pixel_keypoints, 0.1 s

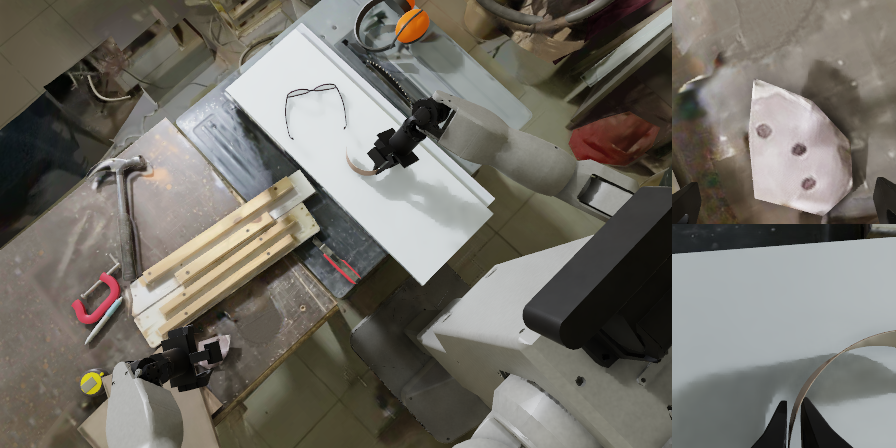R 105 -135 1129, -49 52 70, -62 -77 15, 7. L -309 298 1054, 32 4 94, 27 95 -14, 88. Camera 1152, 0 -19 -98

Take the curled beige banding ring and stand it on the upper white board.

R570374506544426507539416506 L343709525382726522370655523
